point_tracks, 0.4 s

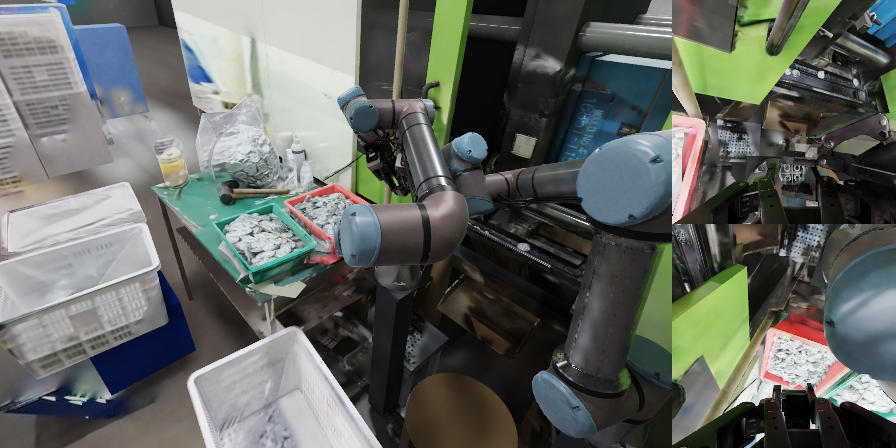R 196 -113 1137, -41 21 89, -63 63 -45, 29. L 192 -116 1135, 50 77 39, 59 3 -80, 38. Camera 823, 0 -83 -56
0: (423.7, 174.7, 1.030)
1: (403.9, 182.9, 1.148)
2: (395.0, 192.3, 1.126)
10: (380.8, 153.6, 1.088)
11: (405.4, 186.0, 1.112)
12: (391.6, 187.0, 1.158)

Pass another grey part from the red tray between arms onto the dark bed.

0: (423.6, 174.8, 1.031)
1: (402.9, 184.2, 1.145)
2: (396.0, 191.4, 1.128)
10: (379.2, 150.7, 1.084)
11: (403.8, 183.3, 1.108)
12: (390.3, 184.4, 1.154)
